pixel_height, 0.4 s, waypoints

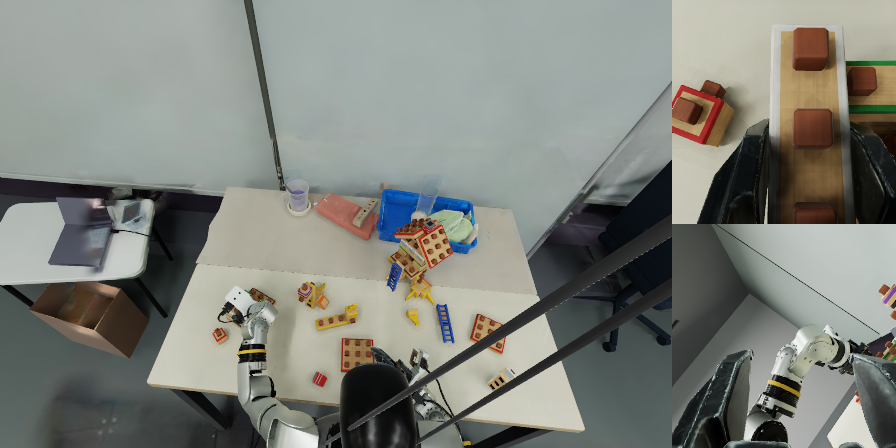R 125 844 308, -72 -43 54, -1 79 61, 49. L -265 947 461, -62 70 35, 51 3 86, 31. Camera 1016, 2 75 66, 100 -3 0

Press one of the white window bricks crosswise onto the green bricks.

R376353172500500500499 L241320043493501496469
